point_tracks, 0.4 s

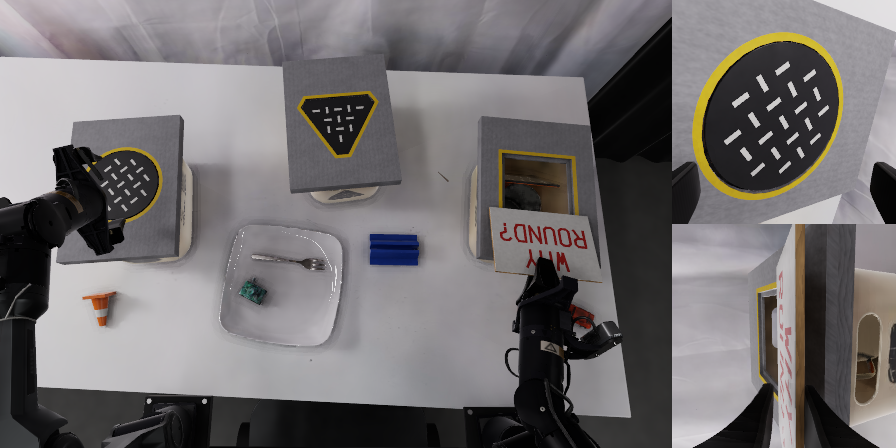R 333 74 669, 29 -77 57, -7 58 81, 17. L -378 -51 676, -11 -27 96, -21 -93 -29, 99. Camera 859, -1 -29 -96
0: (541.6, 339.0, 0.601)
1: (548.0, 264.4, 0.654)
2: (537.0, 275.6, 0.684)
10: (66.6, 209.7, 0.561)
11: (90.1, 156.6, 0.659)
12: (117.2, 226.7, 0.693)

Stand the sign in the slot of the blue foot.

0: (543.2, 339.0, 0.597)
1: (549.6, 264.2, 0.650)
2: (539.0, 274.0, 0.678)
10: (66.7, 209.8, 0.561)
11: (90.1, 156.5, 0.659)
12: (117.4, 226.6, 0.693)
